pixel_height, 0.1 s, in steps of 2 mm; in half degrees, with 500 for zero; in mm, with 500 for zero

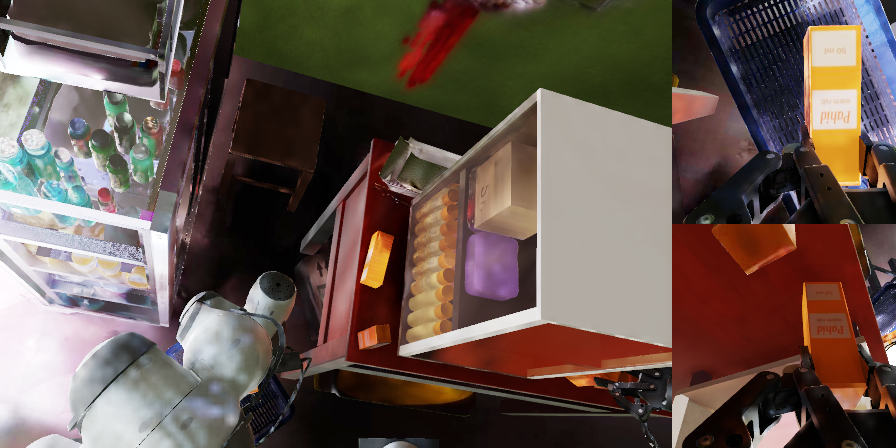R 765 875 68, -41 87 28, -56 -1 -83, 33. L 153 1296 115, -4 95 -30, -98 -10 -18, 31. Camera 1751, 26 91 32, 96 -27 0

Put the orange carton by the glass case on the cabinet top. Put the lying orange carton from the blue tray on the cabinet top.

R605373438500500500467 L246344253500491508469
